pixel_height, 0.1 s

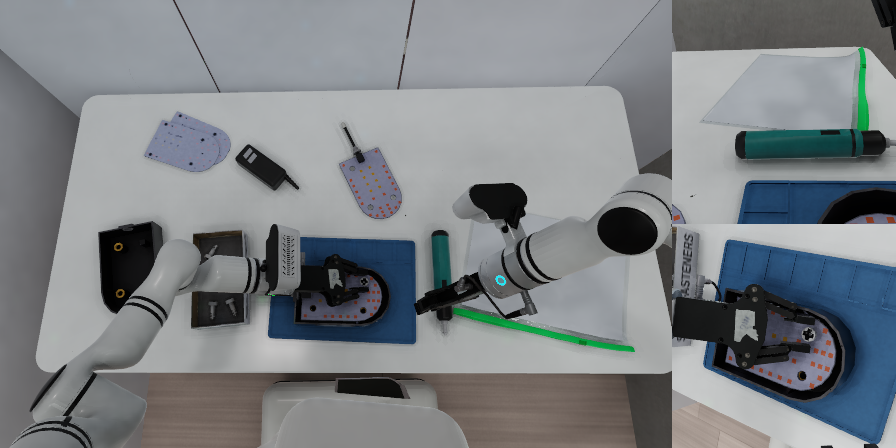R 122 690 72, -46 87 -17, 84 49 22, 22. L 19 803 128, 85 52 4, 5 0 -100, 24. Camera 852, -3 96 29, 100 3 0

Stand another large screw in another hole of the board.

R429306161500500500499 L360281050500500500507
